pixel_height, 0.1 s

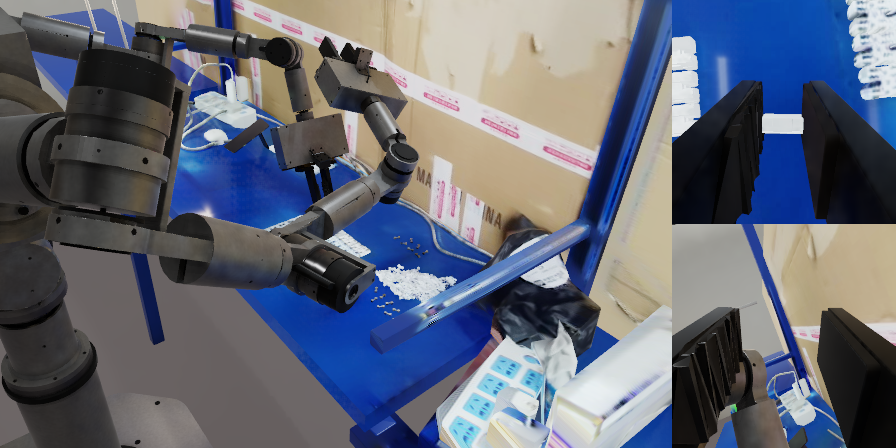R 2 331 1093, -35 -30 89, 82 36 44, 38. L -25 624 1046, 22 90 -37, -87 1 -49, 19. Camera 647, 0 55 84, 100 0 0

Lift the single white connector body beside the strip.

R337050316500500500501 L321197022476499487495
